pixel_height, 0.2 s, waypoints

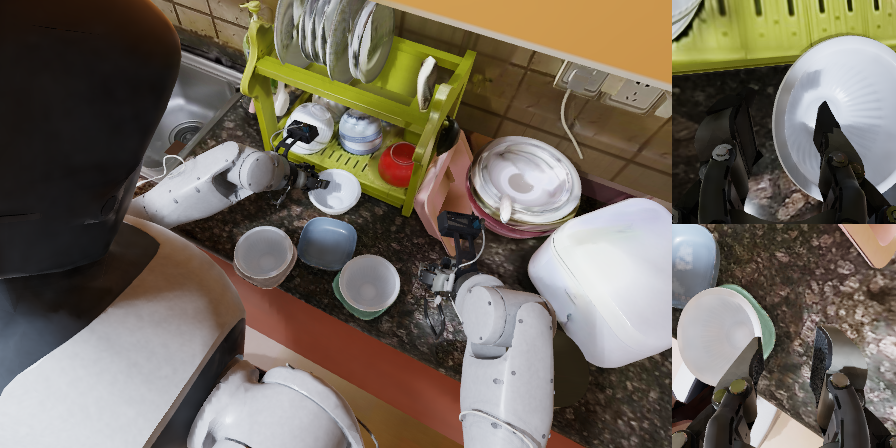R 182 720 326, -20 74 64, 97 26 0, 35. L -44 799 594, 53 74 42, 79 -25 -56, 40. Camera 850, 0 86 51, 100 0 0

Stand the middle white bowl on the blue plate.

R431269130500500500501 L318182049500499500493
